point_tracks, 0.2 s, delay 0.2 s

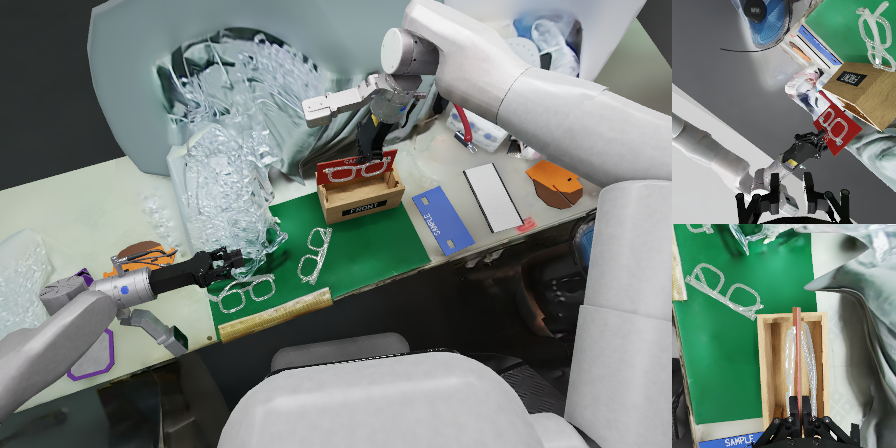R 50 -136 753, -26 45 86, -25 -89 38, 3. L -176 61 641, 93 -26 25, -33 -36 87, 22. Camera 844, 0 -37 -93
0: (382.2, 116.7, 0.650)
1: (362.2, 162.1, 0.748)
2: (359.1, 153.1, 0.757)
10: (162.2, 280.1, 0.612)
11: (233.6, 254.2, 0.659)
12: (235.8, 264.9, 0.622)

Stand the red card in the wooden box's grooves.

0: (380.5, 117.1, 0.654)
1: (363.6, 160.3, 0.756)
2: (360.7, 152.3, 0.763)
10: (162.1, 280.0, 0.612)
11: (233.5, 254.1, 0.659)
12: (235.7, 264.8, 0.623)
